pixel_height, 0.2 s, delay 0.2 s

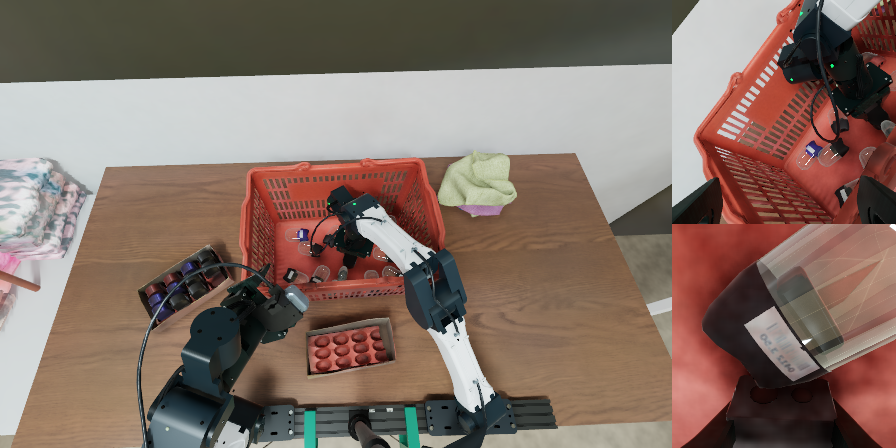R 51 896 373, -3 100 0, 96 3 -29, 36. L -101 578 184, 34 40 85, 63 58 -52, 66. Camera 916, 0 89 46, 100 0 0

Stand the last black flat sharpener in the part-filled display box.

R352251025501500500492 L279282337500501500503
